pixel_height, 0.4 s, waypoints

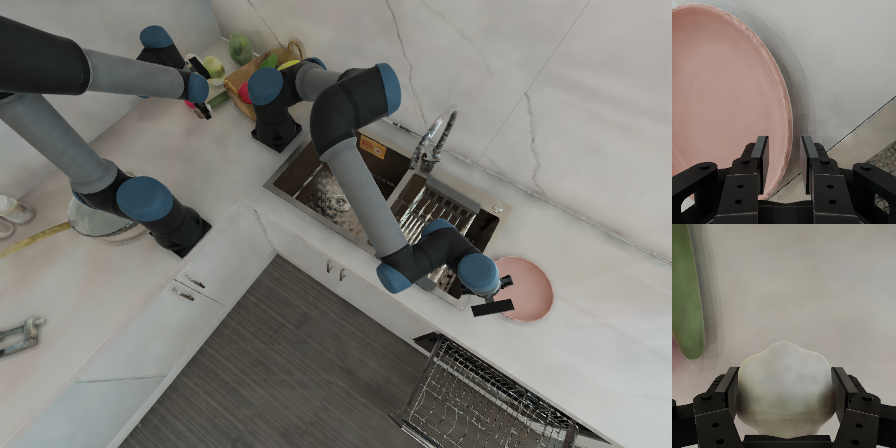R -486 856 848, 8 100 5, 61 -1 -79, 55. L 435 883 199, 48 88 7, -87 48 -12, 22. Camera 947, 0 91 41, 100 0 0

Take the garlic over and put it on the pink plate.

R219118129520519468460 L474265127504503530504
